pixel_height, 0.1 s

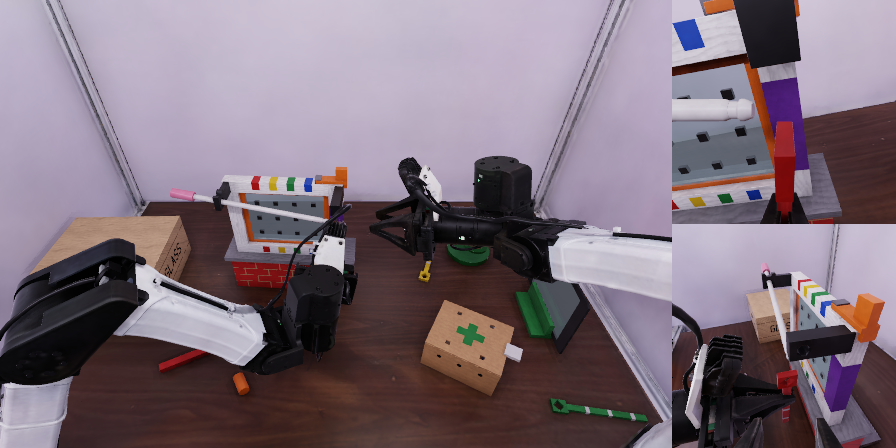R 67 394 481, -92 19 33, 33 -1 94, 33. L -18 483 503, 9 6 99, 98 17 -10, 6. Camera 663, -1 64 77, 100 1 0

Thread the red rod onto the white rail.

R381222269500500500501 L334246189499502499494
